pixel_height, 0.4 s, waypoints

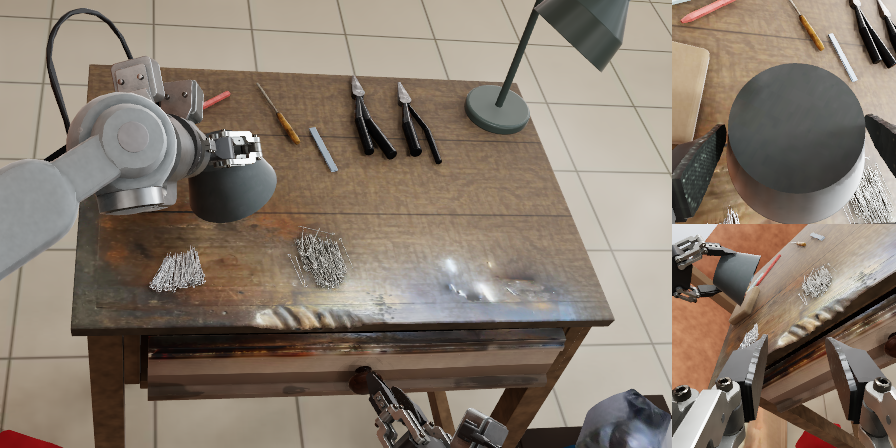R 180 782 501, -35 25 90, 75 66 10, 40. L -16 763 789, 29 69 66, 92 -39 1, 85. Camera 874, 12 73 67, 99 -16 0

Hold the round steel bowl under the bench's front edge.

R321380079493490547499 L194210115499503451484
